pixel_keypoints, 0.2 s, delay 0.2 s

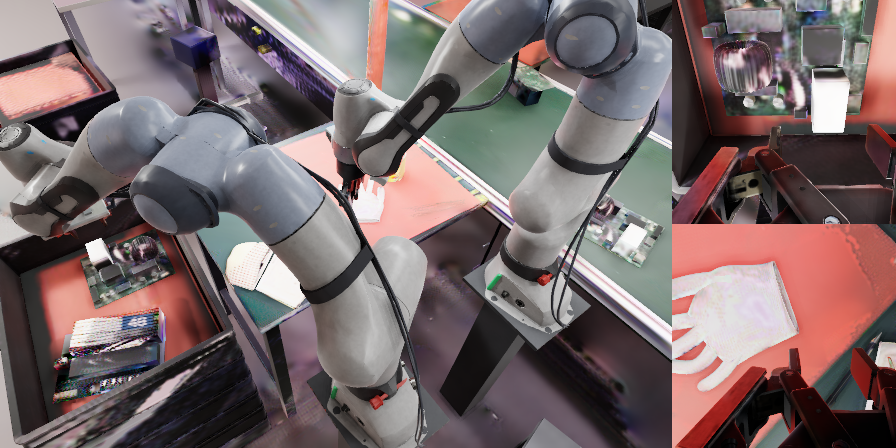R 40 -56 1148, 1 64 77, -34 72 -60, 45. L -609 11 1093, -7 50 86, -85 43 -31, 66. Camera 940, 0 -65 -76

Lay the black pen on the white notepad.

R541401518544440516532465515 L234468500240517501271497499
